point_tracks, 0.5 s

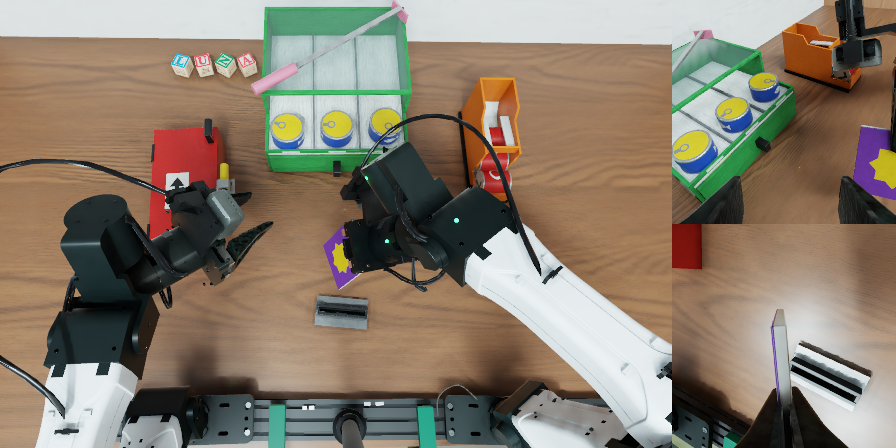R 22 40 636, -49 20 85, 85 -11 52, 5. L -107 -14 569, 73 -45 51, 60 79 -16, 47. Camera 785, 3 -32 -95
0: (401.8, 236.7, 0.534)
1: (343.7, 252.4, 0.630)
2: (357.7, 250.0, 0.642)
10: (168.8, 258.4, 0.509)
11: (268.6, 233.4, 0.564)
12: (239.8, 193.4, 0.575)

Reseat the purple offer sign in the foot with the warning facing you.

0: (427.8, 193.5, 0.506)
1: (355.1, 205.8, 0.595)
2: (363.6, 216.3, 0.602)
10: (228.1, 249.9, 0.473)
11: (315.2, 240.0, 0.557)
12: (300.8, 195.4, 0.550)
